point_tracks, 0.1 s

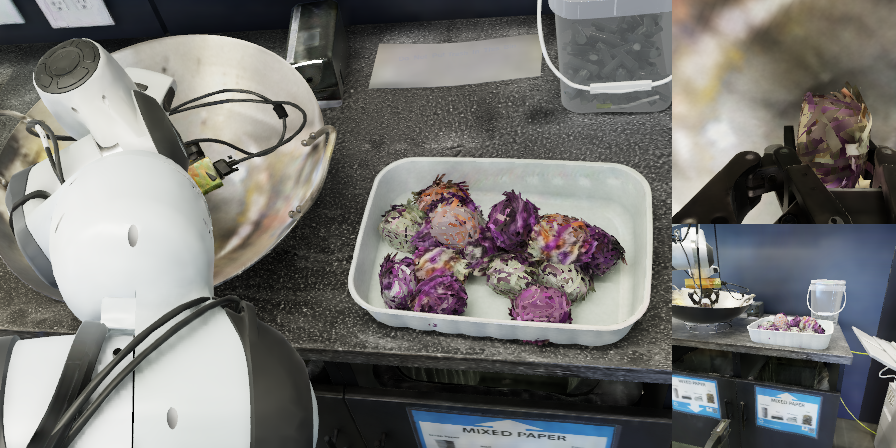R -224 -38 1083, 11 34 93, -88 46 -6, 44. Camera 873, -21 -59 -78
0: (144.0, 160.5, 0.971)
1: (194.3, 186.0, 1.085)
2: (152.6, 207.3, 1.081)

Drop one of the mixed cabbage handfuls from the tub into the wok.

0: (143.4, 154.7, 0.979)
1: (206.6, 175.1, 1.093)
2: (143.8, 208.7, 1.088)
